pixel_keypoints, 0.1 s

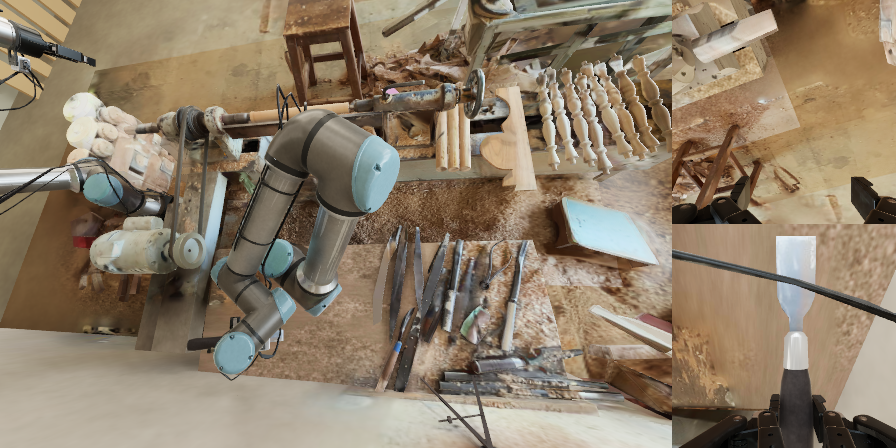R -314 357 759, -37 33 87, 7 94 -33, 31. L -844 -550 837, 32 -18 93, -92 -30 26, 88. Camera 900, -18 -28 -94

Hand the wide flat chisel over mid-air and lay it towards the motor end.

R385658513383643501381654516 L201232500
